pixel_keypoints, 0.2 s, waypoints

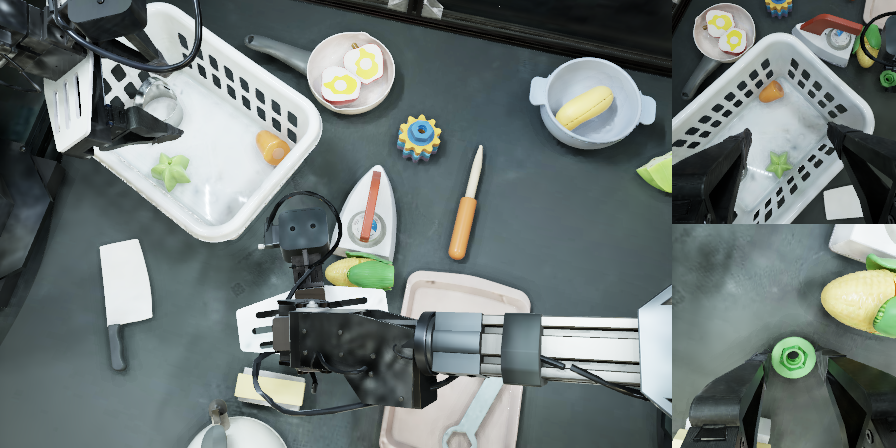R -24 108 702, -2 6 100, 99 -12 3, 32. L -162 -118 576, 61 13 78, 19 94 -30, 60. Camera 719, 0 -31 -95

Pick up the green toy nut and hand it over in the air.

R478653480461640483495633483 L209253500337375499328261502
